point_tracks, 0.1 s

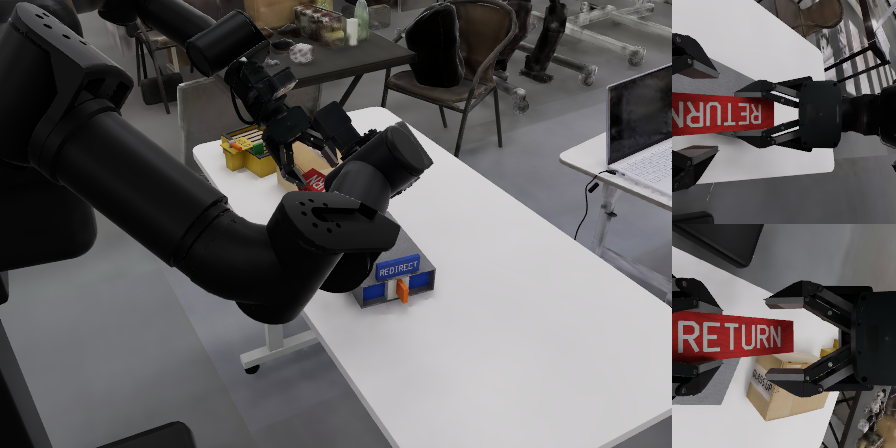R 10 -44 1104, -29 22 93, 76 -54 37, 44. L -32 -92 1125, 59 80 -3, -76 55 -36, 67. Camera 761, 0 -83 -56
0: (363.9, 179.6, 0.992)
1: (327.9, 208.8, 1.092)
2: (354.9, 189.8, 1.116)
10: (279.0, 119.9, 1.128)
11: (299.5, 185.6, 1.109)
12: (336.4, 160.7, 1.141)

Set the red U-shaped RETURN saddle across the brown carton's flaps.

0: (363.9, 179.5, 0.992)
1: (331.7, 206.1, 1.096)
2: (351.2, 192.4, 1.112)
10: (282.5, 124.6, 1.128)
11: (302.7, 190.6, 1.109)
12: (340.0, 165.4, 1.141)
